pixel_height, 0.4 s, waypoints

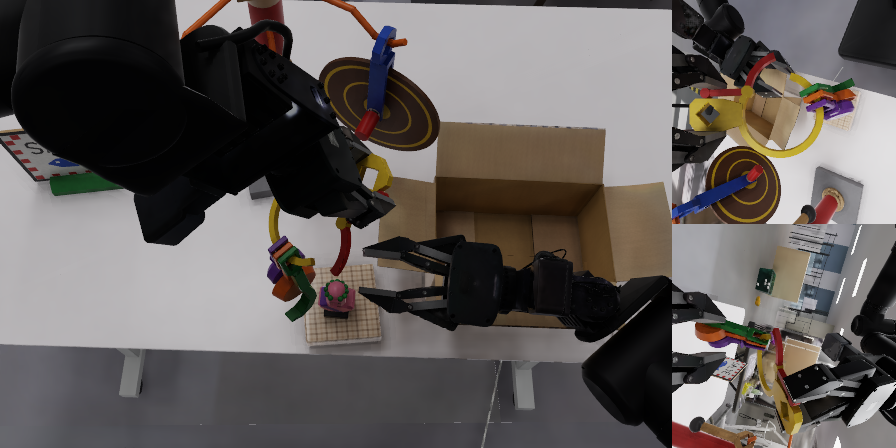R 39 630 224, -99 -1 13, 12 -29 95, 33. L 27 524 272, 51 84 19, -34 -1 94, 45. Camera 861, 0 91 40, 100 0 0

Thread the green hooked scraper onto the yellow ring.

R392275228499500499501 L308166372518484474455
